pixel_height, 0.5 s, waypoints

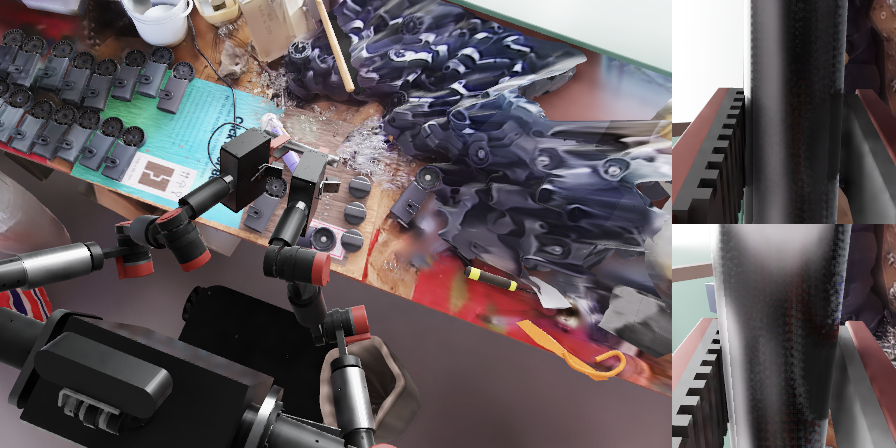R -30 950 390, 24 52 82, -18 86 -48, 22. L -109 950 418, 56 48 67, -18 86 -47, 22. Camera 1304, 0 97 26, 100 0 0

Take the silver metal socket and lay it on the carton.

R322158354500500500521 L283145356500500500478
